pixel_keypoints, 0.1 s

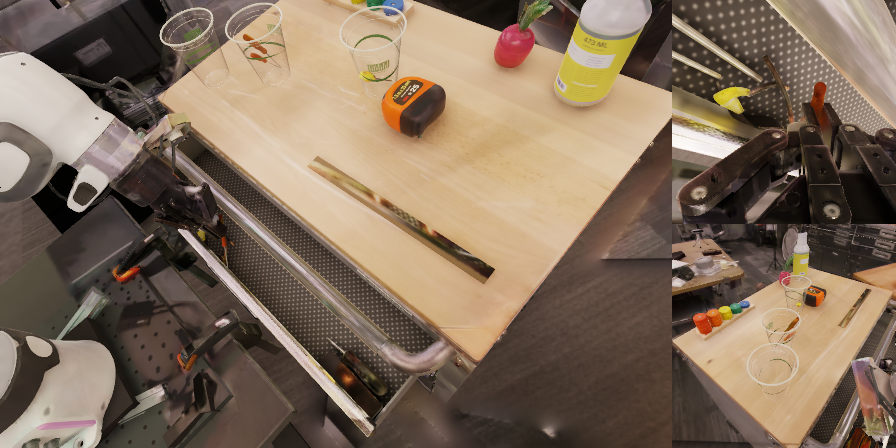R -198 12 639, 59 57 58, 79 -27 -55, 9. Camera 451, -20 -46 -86

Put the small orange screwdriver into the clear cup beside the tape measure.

R322444502380513499387508507
